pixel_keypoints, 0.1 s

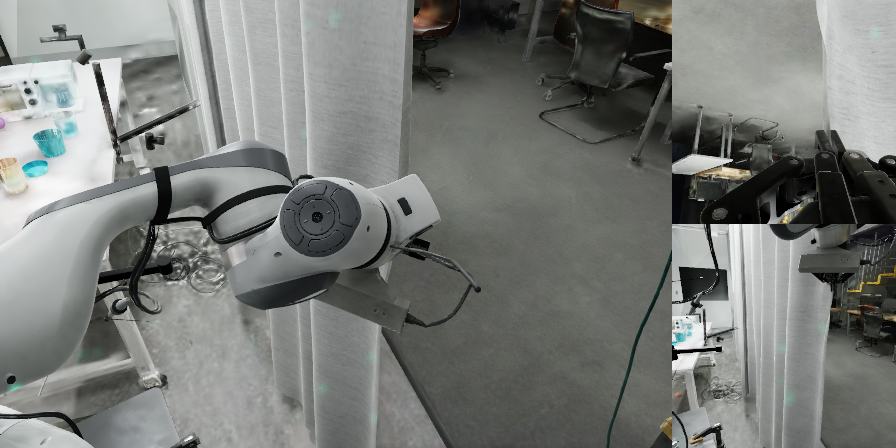R 90 28 743, 30 10 95, -91 -29 31, 3. Camera 1027, 0 -78 -62

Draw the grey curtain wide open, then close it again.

R555552444578555453566549452
